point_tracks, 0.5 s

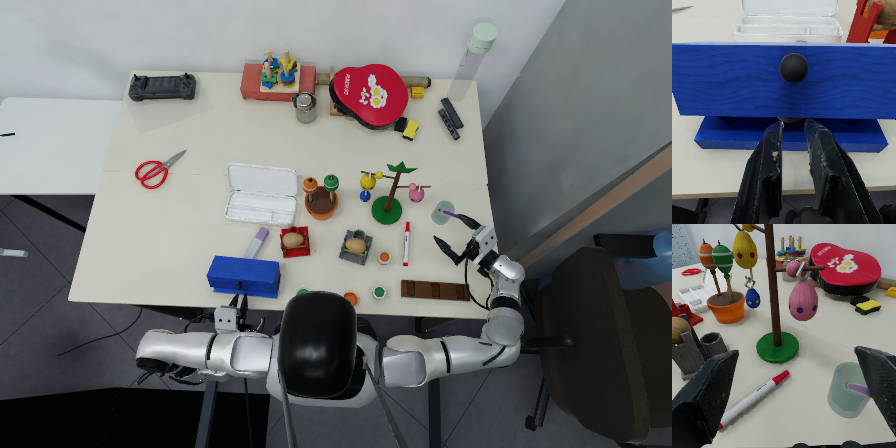R 281 10 908, -67 -62 42, 74 -63 25, 82. L -245 191 943, 10 -77 63, 99 9 -5, 15. Camera 1004, 0 -35 -94
0: (489.5, 259.6, 0.857)
1: (435.1, 241.0, 0.895)
2: (462.3, 215.0, 0.920)
10: (227.7, 343.1, 0.867)
11: (247.7, 298.5, 0.943)
12: (234.3, 297.1, 0.944)

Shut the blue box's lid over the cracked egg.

0: (489.5, 259.6, 0.858)
1: (435.0, 241.0, 0.895)
2: (462.4, 215.0, 0.921)
10: (227.6, 343.3, 0.867)
11: (246.5, 298.7, 0.943)
12: (235.2, 297.5, 0.944)
